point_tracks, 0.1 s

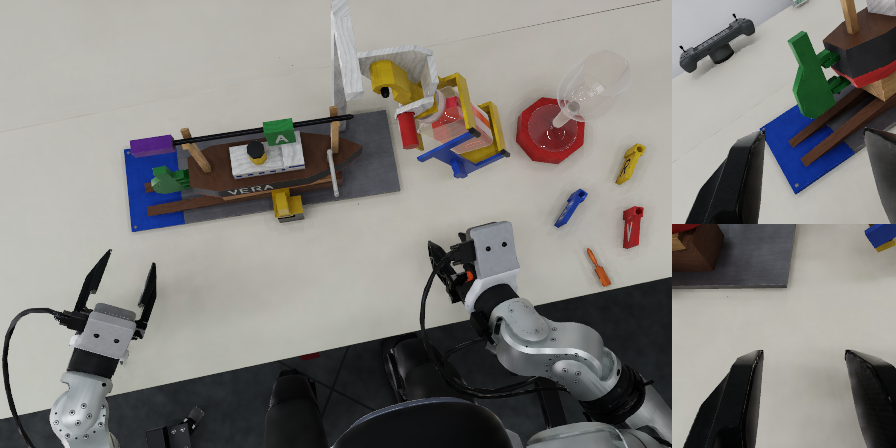R 141 25 775, -35 -59 73, 94 -23 26, 37. L -242 50 726, 22 -90 38, 89 34 29, 46. Camera 844, 0 -19 -98
0: (501.1, 310.1, 0.687)
1: (428.5, 249.4, 0.767)
2: (469.0, 238.6, 0.782)
10: (91.8, 367.9, 0.681)
11: (157.0, 275.8, 0.736)
12: (101.7, 257.7, 0.717)

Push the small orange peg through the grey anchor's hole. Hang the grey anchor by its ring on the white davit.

0: (532.6, 313.4, 0.689)
1: (456.8, 251.7, 0.768)
2: (497.5, 240.0, 0.782)
10: (64.7, 391.8, 0.680)
11: (136.4, 302.6, 0.744)
12: (81.7, 283.2, 0.729)
